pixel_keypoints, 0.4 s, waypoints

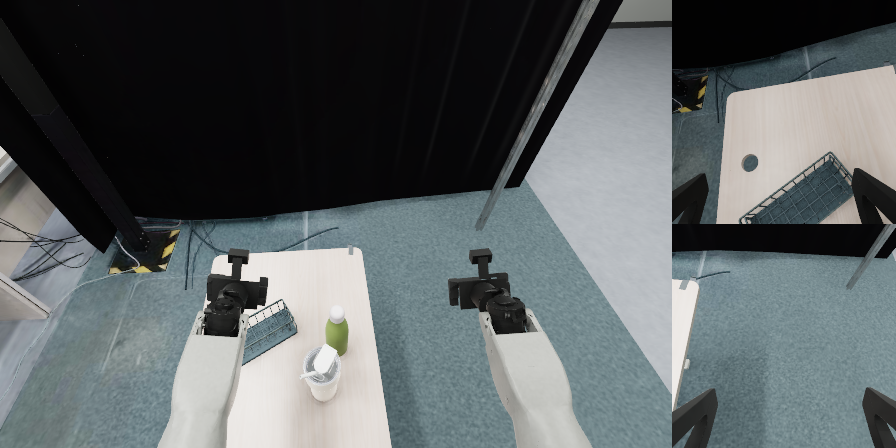R 340 144 840, 7 -18 98, 99 -11 -9, 89. L -235 141 833, -10 -20 97, 99 11 12, 89. Base. Camera 1096, 0 -66 -75

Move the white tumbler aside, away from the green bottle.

R651613500613588500653581500 L400729488436680480393670492
